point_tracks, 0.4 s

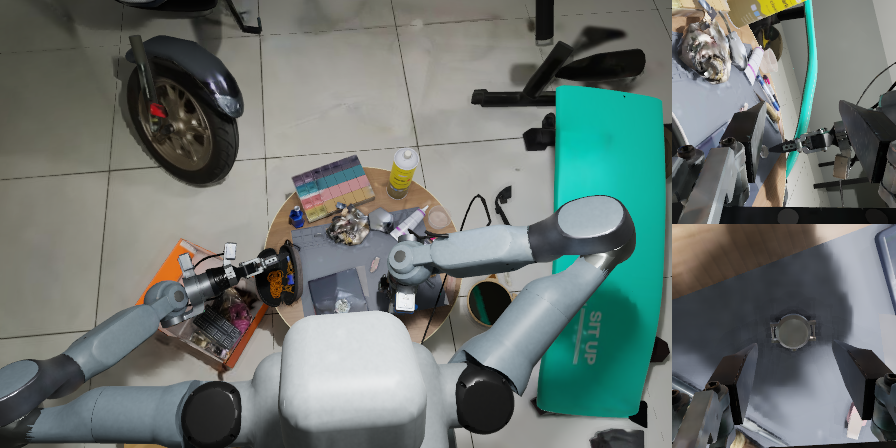R 161 188 1228, 1 35 94, -99 -10 4, 52. L -133 79 1124, 90 -34 29, 27 -10 -96, 48. Camera 1258, 0 -34 -94
0: (400.2, 282.5, 1.115)
1: (407.5, 293.6, 1.226)
2: (381.5, 290.9, 1.229)
10: (237.6, 273.0, 1.090)
11: (285.6, 255.1, 1.092)
12: (281.3, 256.0, 1.157)

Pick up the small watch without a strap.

0: (399.0, 284.7, 1.134)
1: (406.7, 295.7, 1.245)
2: (380.5, 292.9, 1.248)
10: (237.6, 273.0, 1.090)
11: (285.5, 255.1, 1.093)
12: (281.3, 256.0, 1.156)
